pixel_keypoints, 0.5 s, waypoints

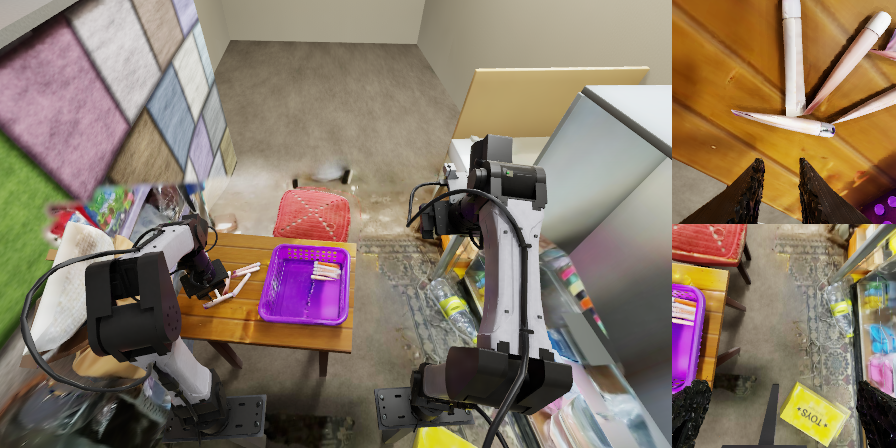R 231 9 652, -3 25 97, 100 -2 4, 94. L -323 189 822, 1 68 73, 81 -43 39, 25. Camera 810, 1 -64 -76

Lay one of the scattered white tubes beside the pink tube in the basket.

R634482500 L361576516386603519367616520
